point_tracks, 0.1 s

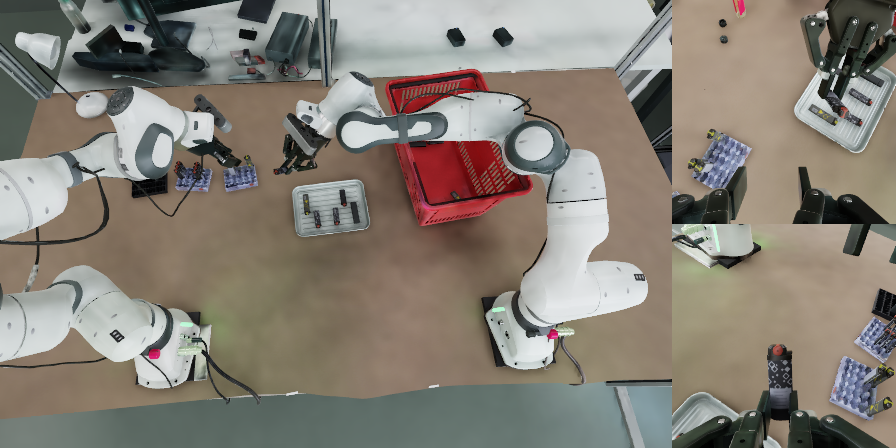R -150 -170 1119, -62 56 55, -60 -79 12, 19. L -294 -189 1040, 37 16 91, 64 67 -38, 46. Camera 1166, -1 -41 -91
0: (309.9, 141.4, 1.053)
1: (290.6, 173.2, 1.117)
2: (283.1, 163.3, 1.122)
10: (202.2, 141.7, 0.930)
11: (238.5, 164.0, 1.028)
12: (225.9, 150.1, 1.053)

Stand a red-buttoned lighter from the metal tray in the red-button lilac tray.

0: (313.1, 142.1, 1.059)
1: (284.3, 169.8, 1.094)
2: (281.6, 164.6, 1.101)
10: (221.5, 148.3, 0.918)
11: (258.7, 170.0, 1.010)
12: (249.5, 152.8, 1.035)
